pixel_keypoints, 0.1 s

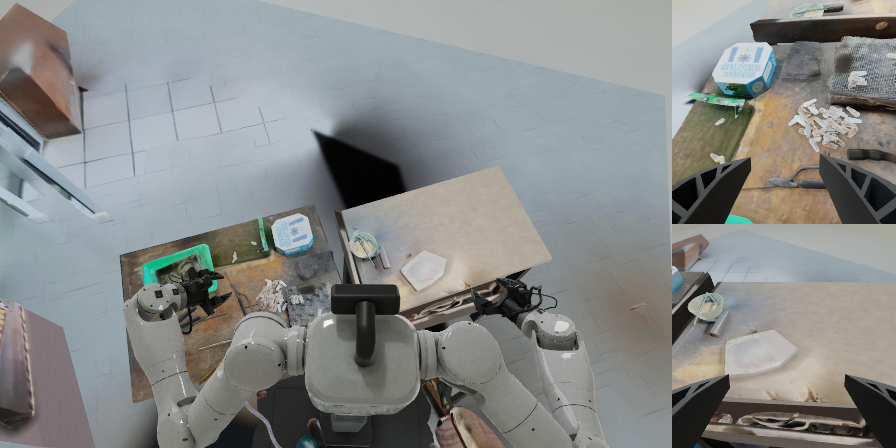R 449 192 1219, -34 -37 87, 92 -32 22, 89. L -339 188 1259, 53 -6 85, 50 83 -25, 61. Camera 1347, 0 -50 -87

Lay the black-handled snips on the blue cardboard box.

L361595517395612514392579514
